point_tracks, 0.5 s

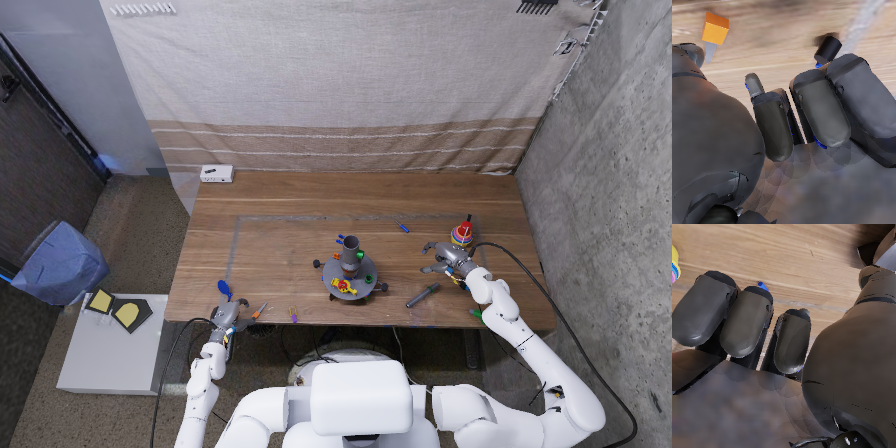R 309 132 1325, -43 42 80, -27 78 -56, 58, tips -56 -131 234, -56 -199 235, -22 -142 136, 2 -144 130, 17 -149 127. L -316 326 1407, 30 31 90, -51 -75 42, 41, tips -75 145 215, -74 196 217, -40 150 120, -16 154 117, 1 158 112. Camera 1402, -2 -54 -84
0: (449.0, 249.5, 1.229)
1: (427.3, 252.8, 1.347)
2: (424.1, 271.9, 1.304)
3: (-0.056, -0.131, 0.234)
4: (-0.056, -0.199, 0.235)
5: (-0.022, -0.142, 0.136)
6: (0.002, -0.144, 0.130)
7: (0.017, -0.149, 0.127)
10: (231.6, 309.6, 1.299)
11: (246.2, 306.1, 1.420)
12: (253.1, 320.2, 1.394)
13: (-0.075, 0.145, 0.215)
14: (-0.074, 0.196, 0.217)
15: (-0.040, 0.150, 0.120)
16: (-0.016, 0.154, 0.117)
17: (0.001, 0.158, 0.112)

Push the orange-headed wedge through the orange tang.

0: (449.1, 249.5, 1.230)
1: (427.4, 252.6, 1.348)
2: (424.1, 272.0, 1.303)
4: (-0.055, -0.198, 0.235)
10: (230.4, 317.1, 1.289)
11: (243.7, 310.8, 1.412)
12: (254.6, 321.3, 1.390)
